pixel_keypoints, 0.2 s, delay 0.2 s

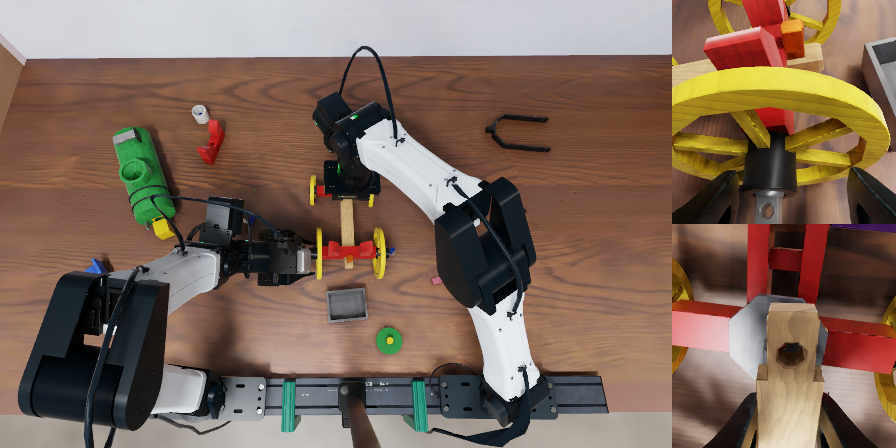R 21 -56 797, -10 34 94, 99 0 10, 23. L -55 67 757, 82 8 57, 0 99 -13, 52. Camera 794, 0 -34 -94

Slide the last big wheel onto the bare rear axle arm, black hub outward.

R519417500504458501517459499 L392540462455567467454515470
